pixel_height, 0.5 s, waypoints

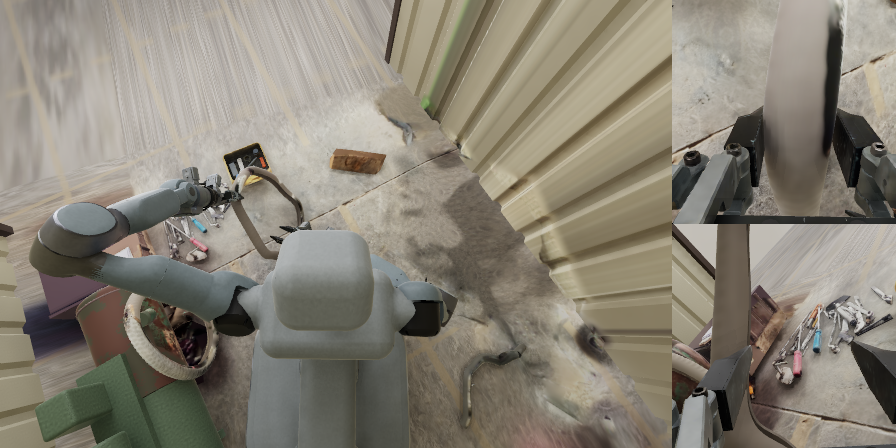R -232 1213 362, -92 17 35, 38 56 73, 67. L -366 1116 461, 30 89 34, 93 -35 11, 37. Camera 1514, 0 95 31, 100 0 0

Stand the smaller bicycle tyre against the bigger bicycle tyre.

R291228304500500501501 L225212405498493505463
